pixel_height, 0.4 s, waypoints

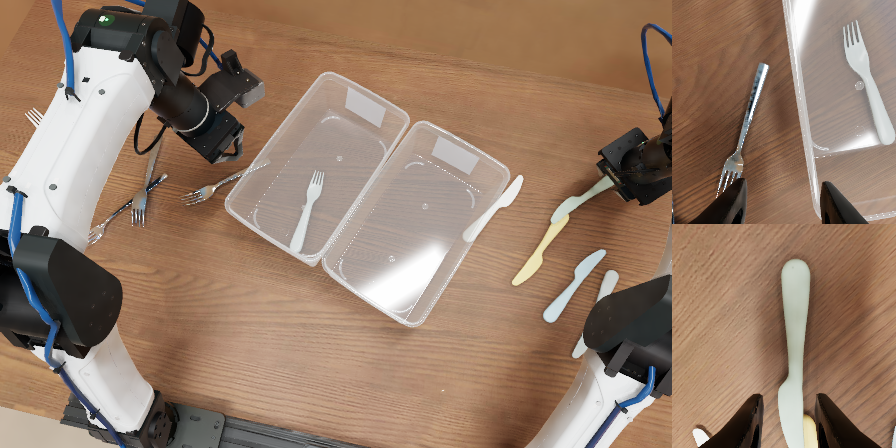R 460 662 287, 12 98 17, 54 8 -84, 27. L -165 590 310, 22 97 5, 73 -13 -67, 38. Camera 748, 0 95 30, 100 0 0

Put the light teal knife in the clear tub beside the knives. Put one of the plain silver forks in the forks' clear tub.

R609180075500499503501 L203156123513522487502
